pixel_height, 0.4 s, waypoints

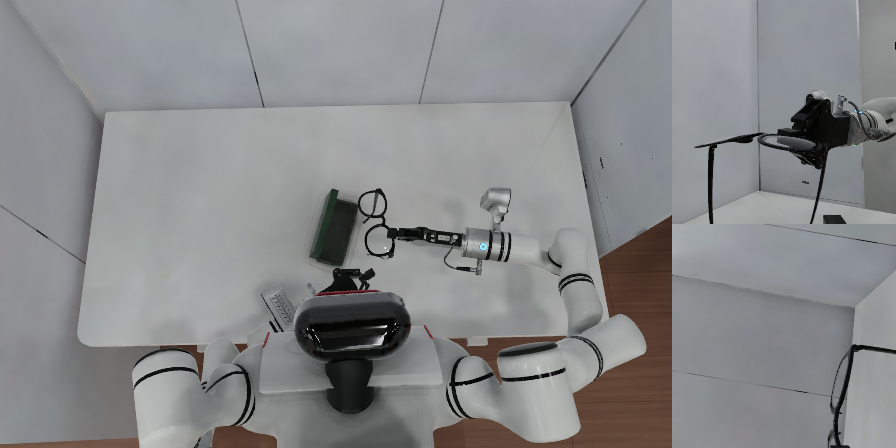R 98 1041 351, -99 4 15, 7 98 18, 1. L 57 1110 288, 84 -1 54, 54 0 -84, 0. Camera 1291, -1 94 34, 100 1 0

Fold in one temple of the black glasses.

R390234251500499503499 L371275185500497493500
